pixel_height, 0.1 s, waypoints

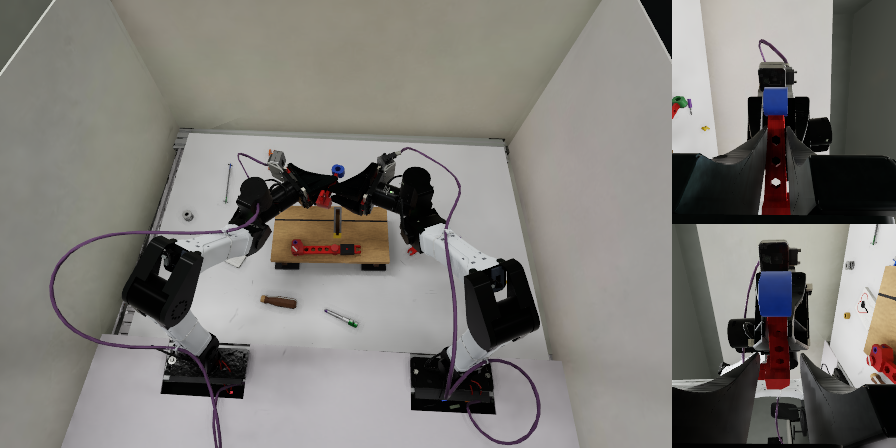R 0 717 468, -90 6 44, 7 100 2, 38. L -10 717 501, 80 -8 59, -8 -100 -3, 16. Camera 984, 0 88 47, 100 0 0

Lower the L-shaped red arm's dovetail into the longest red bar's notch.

R333192267500501500470 L332180266500501499484
